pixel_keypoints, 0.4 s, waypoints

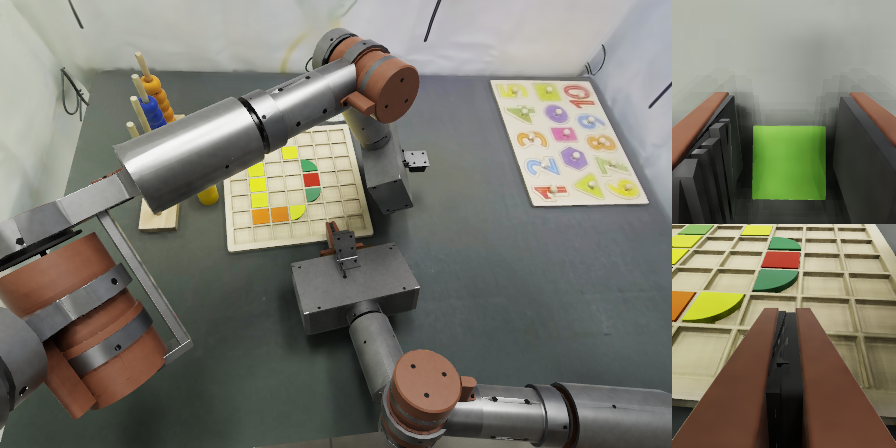R -5 14 598, -26 -64 72, 96 -18 19, 0. L 103 -58 657, 35 39 85, 10 89 -45, 30. Camera 564, 9 -46 -88

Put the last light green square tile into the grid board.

L544385500565463503561431497
